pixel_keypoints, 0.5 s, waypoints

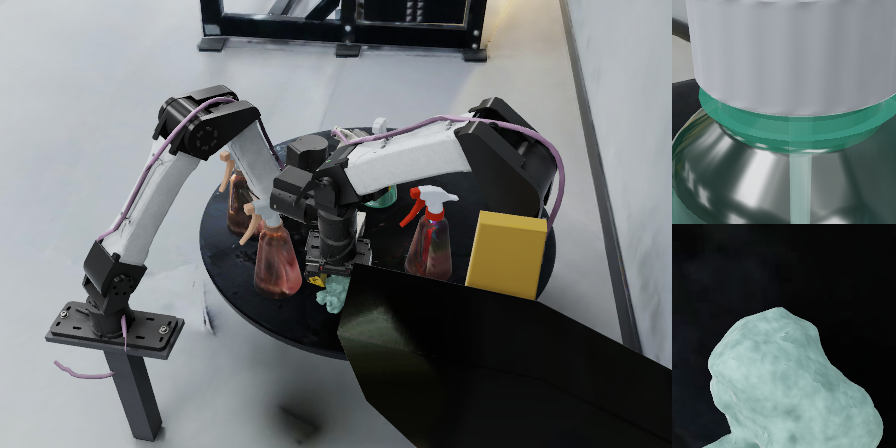R 5 95 1086, 2 64 77, 98 12 -13, 44. L 84 -112 1320, 81 -28 51, 57 52 -64, 61. Camera 838, 0 -77 -64

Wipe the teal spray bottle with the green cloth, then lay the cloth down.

R516385474493456478528456490 L488397463551380461527366466
